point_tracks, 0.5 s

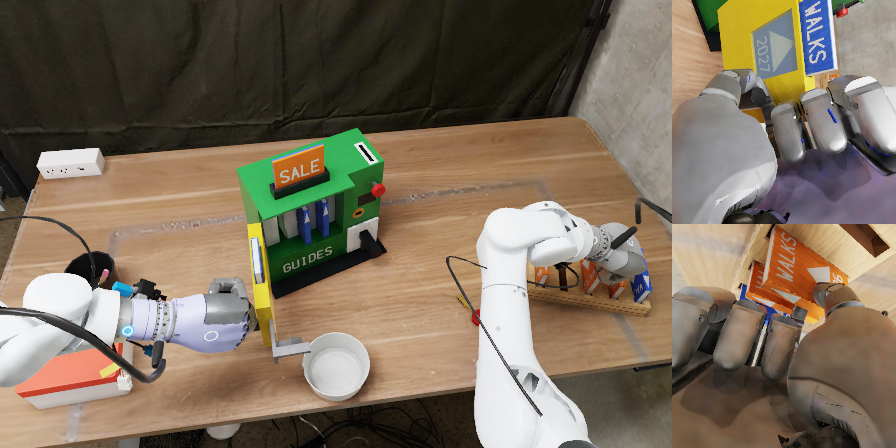R 501 64 969, 9 44 89, -96 -20 19, 9, tips -57 -152 226, -55 -169 227, -30 -142 132, -9 -145 129, 10 -152 121. L -161 126 819, 12 -37 92, 99 10 -9, 0, tips -46 170 207, -49 177 211, -24 157 120, -4 160 116, 15 165 107. Camera 876, 0 -64 -77
0: (621.8, 230.5, 0.862)
1: (603.5, 258.9, 0.967)
2: (587.9, 255.7, 0.972)
3: (-0.057, -0.152, 0.226)
4: (-0.055, -0.169, 0.227)
5: (-0.030, -0.142, 0.132)
6: (-0.009, -0.145, 0.129)
7: (0.010, -0.152, 0.121)
10: (212.0, 344.8, 0.709)
11: (243.5, 302.2, 0.819)
12: (231.6, 300.8, 0.820)
13: (-0.046, 0.170, 0.207)
14: (-0.049, 0.177, 0.211)
15: (-0.024, 0.157, 0.120)
16: (-0.004, 0.160, 0.116)
17: (0.015, 0.165, 0.107)

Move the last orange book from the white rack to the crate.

0: (617.5, 237.6, 0.876)
1: (604.6, 266.1, 0.979)
2: (580.2, 261.2, 0.987)
3: (-0.061, -0.145, 0.229)
4: (-0.057, -0.174, 0.229)
10: (210.6, 347.8, 0.710)
11: (242.0, 305.6, 0.820)
12: (230.1, 304.2, 0.822)
13: (-0.047, 0.169, 0.208)
14: (-0.049, 0.176, 0.211)
17: (0.015, 0.166, 0.107)
